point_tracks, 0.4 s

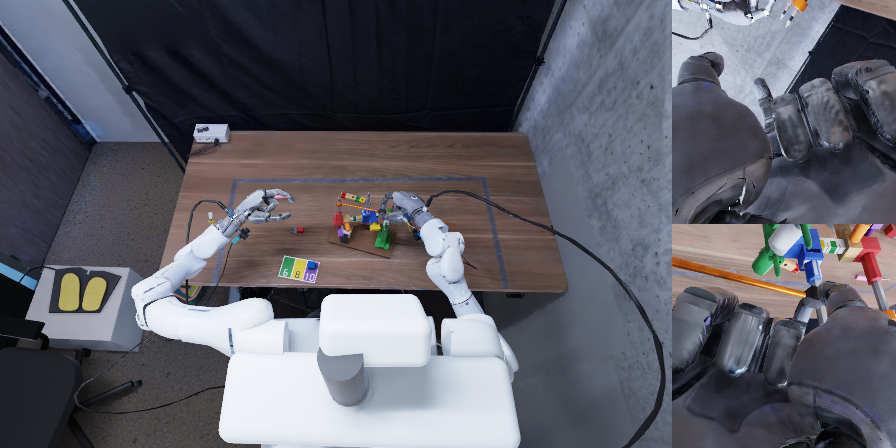R 151 -41 1262, -49 29 82, -26 85 -46, 11, tips -47 -155 235, -45 -173 236, -25 -147 137, -3 -149 133, 15 -155 126. L -142 -48 1171, 96 25 9, 20 -91 35, 35, tips -73 144 228, -73 188 228, -35 153 129, -16 156 127, 5 164 120. Camera 1321, -2 -48 -88
0: (405.0, 198.8, 1.163)
1: (382.8, 207.5, 1.269)
2: (380.8, 215.4, 1.254)
3: (-0.047, -0.155, 0.235)
4: (-0.045, -0.173, 0.236)
5: (-0.025, -0.147, 0.137)
6: (-0.003, -0.149, 0.133)
7: (0.015, -0.155, 0.126)
10: (250.9, 198.3, 1.160)
11: (291.8, 200.3, 1.181)
12: (287.4, 216.4, 1.162)
13: (-0.073, 0.144, 0.228)
14: (-0.073, 0.188, 0.228)
15: (-0.035, 0.153, 0.129)
16: (-0.016, 0.156, 0.127)
17: (0.005, 0.164, 0.120)

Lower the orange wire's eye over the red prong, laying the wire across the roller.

0: (404.6, 200.1, 1.170)
1: (382.2, 210.1, 1.273)
2: (380.9, 215.1, 1.264)
10: (250.9, 198.3, 1.160)
11: (291.9, 200.0, 1.182)
12: (287.3, 216.8, 1.161)
13: (-0.073, 0.145, 0.227)
